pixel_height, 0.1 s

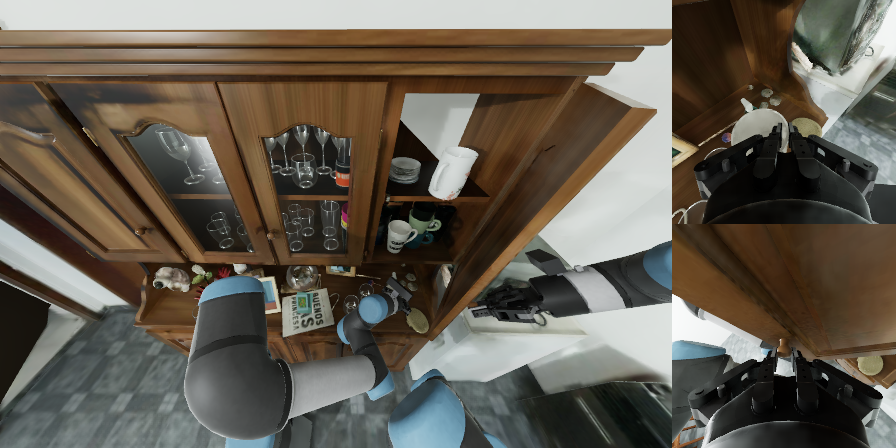R 324 427 193, -74 66 9, 53 50 68, 20. L 270 746 381, 58 68 46, 62 0 -78, 9. Camera 960, 0 66 75, 100 0 0

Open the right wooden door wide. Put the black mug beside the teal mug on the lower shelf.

R516322535501475501480 L412289318501513499491
